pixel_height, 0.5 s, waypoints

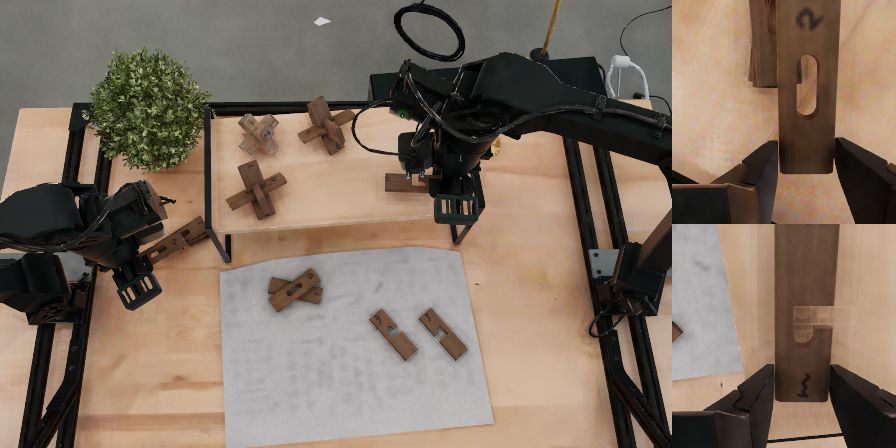R 159 742 339, -10 100 0, 2 0 100, 28. L -309 864 253, 9 99 7, 54 1 -84, 28. Camera 926, 1 94 35, 100 -1 0

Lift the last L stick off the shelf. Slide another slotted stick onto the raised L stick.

R437198188500487501472 L150277072512533484472
